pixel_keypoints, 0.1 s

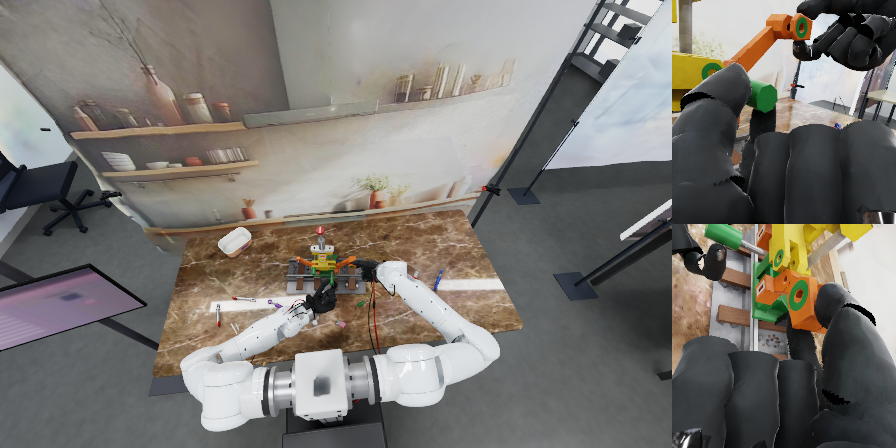R 78 164 1145, -72 -52 46, -10 -58 -81, 16, tips 14 -130 204, 18 -155 187, -24 -127 100, -12 -128 91, 9 -120 81. L -19 242 1170, 26 -95 18, 87 31 37, 14, tips -16 131 200, -10 147 189, -28 125 101, -16 123 93, 2 118 87. Camera 1262, -2 -62 -79

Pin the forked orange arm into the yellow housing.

R541586501519561495519558506t500500500i500499500 L488628500498586498493585502t500500500
